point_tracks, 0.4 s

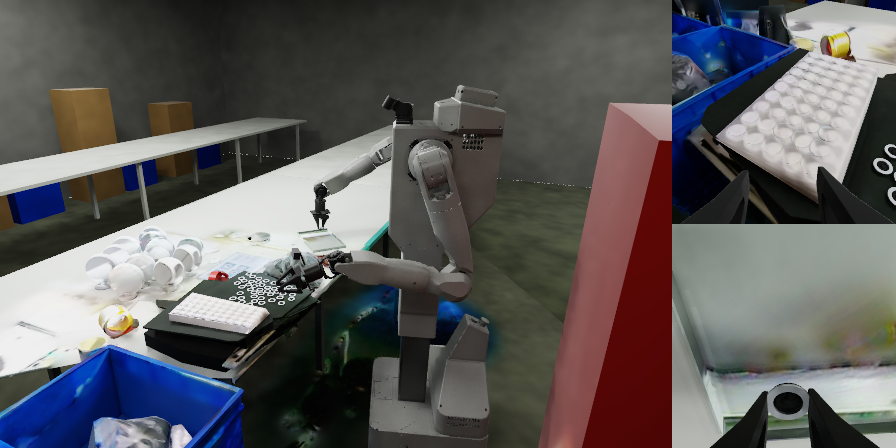R -86 16 2434, 0 94 34, -96 10 -26, 24. L -186 208 1475, -92 37 -13, -26 -33 91, 41. Base. Head -8 60. Camera 911, 0 -94 -34
0: (320.2, 206.2, 2.393)
1: (324.4, 226.5, 2.440)
2: (316.6, 227.3, 2.429)
10: (313.6, 272.4, 1.490)
11: (279.2, 282.0, 1.503)
12: (281.8, 290.4, 1.447)
base: (0.000, 0.000, 0.000)
head: (-0.141, 1.042)

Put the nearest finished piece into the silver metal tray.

0: (319.8, 211.3, 2.404)
1: (323.5, 231.5, 2.449)
2: (316.7, 232.2, 2.439)
10: (313.6, 272.4, 1.490)
11: (279.1, 281.9, 1.504)
12: (281.8, 290.5, 1.447)
